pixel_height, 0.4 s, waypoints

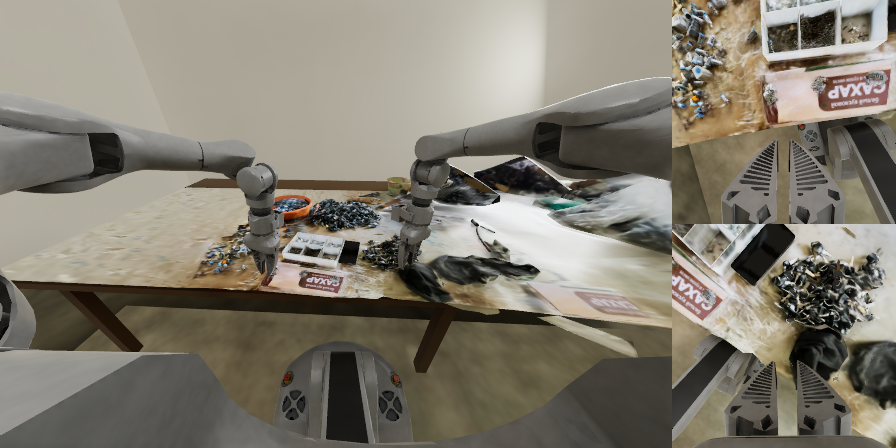R 260 470 529, 0 100 0, 86 0 51, 36. L -243 470 487, -14 99 4, 95 14 -27, 20. Base. Camera 588, 0 50 87, 100 0 0

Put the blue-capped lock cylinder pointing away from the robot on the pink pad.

R406263118500500500499 L266271118500500500501 B520497500
